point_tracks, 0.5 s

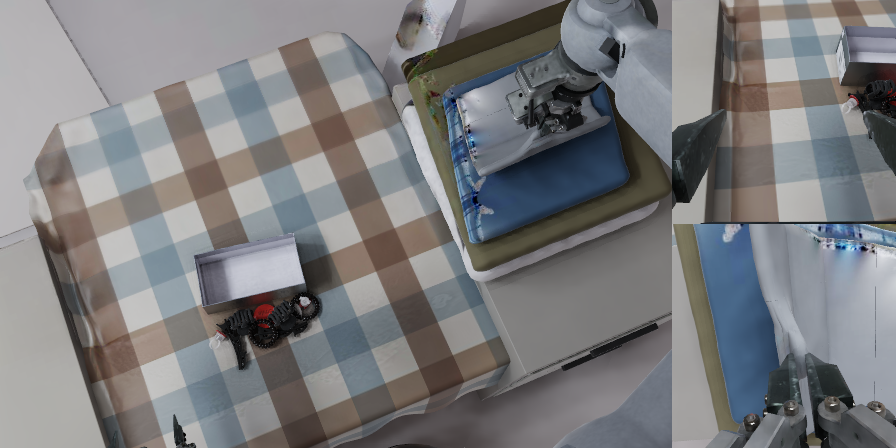R 315 -142 1278, 0 31 95, -41 -87 28, 9. L -289 306 1269, -21 -58 78, 96 -25 7, 88. Camera 1514, 0 -30 -95
0: (562.9, 95.2, 1.164)
1: (546.9, 138.7, 1.274)
2: (538.0, 123.1, 1.282)
10: (148.8, 491.3, 1.175)
11: (180.7, 415.7, 1.273)
12: (110.8, 435.1, 1.265)

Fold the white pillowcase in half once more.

0: (540.7, 52.4, 1.172)
1: (525.4, 95.3, 1.284)
2: (519.3, 84.5, 1.290)
